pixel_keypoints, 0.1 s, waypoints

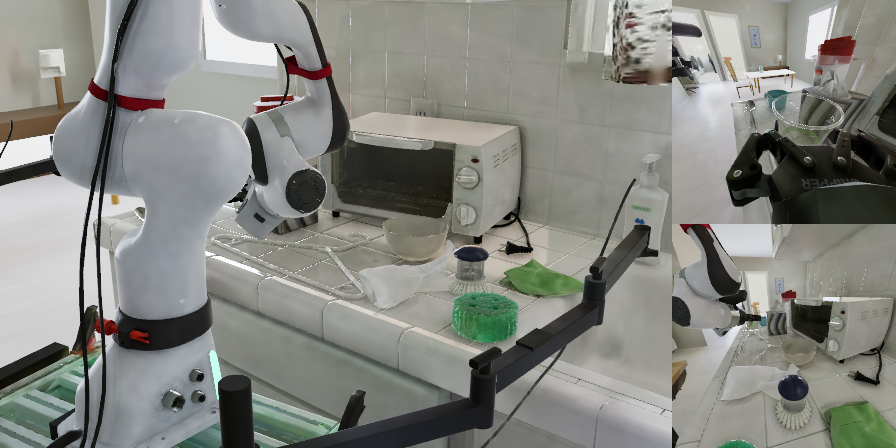R -169 -65 1494, -36 -4 93, 93 -12 35, 80. Camera 529, -1 -95 -32

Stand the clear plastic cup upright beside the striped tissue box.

R408442535358449519406437532
